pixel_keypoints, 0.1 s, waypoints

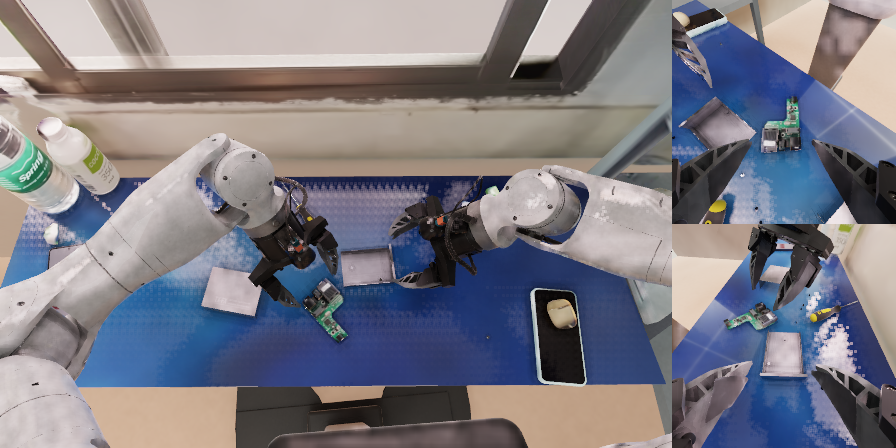R 108 56 769, -70 32 64, -9 -93 37, 78. L -38 103 753, 39 69 61, -73 63 -25, 74. Camera 794, 0 -37 -93

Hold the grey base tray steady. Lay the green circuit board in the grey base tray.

R623518501566591499559507502 L445520500457619500498564500
